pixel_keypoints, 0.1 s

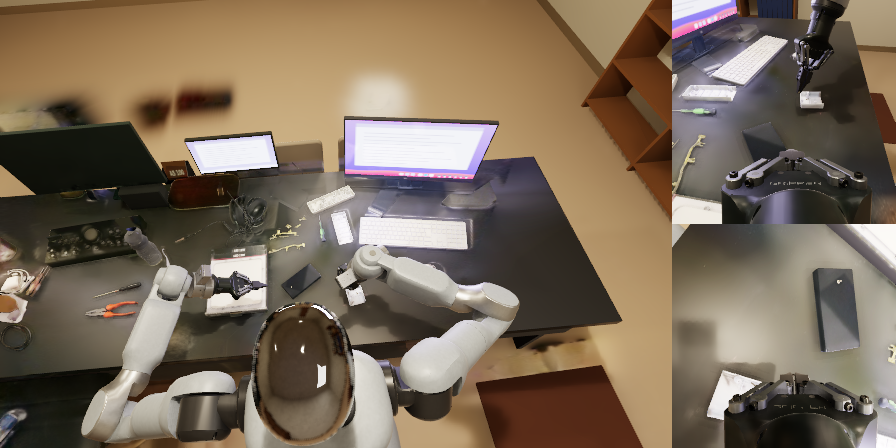R 10 211 1292, -30 33 89, -53 -84 13, 3. L -238 208 1214, 81 10 57, 27 81 -53, 0. Camera 1278, -2 -54 -84

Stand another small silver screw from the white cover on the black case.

R501583494493590500491586497 L396591500431597498430585502
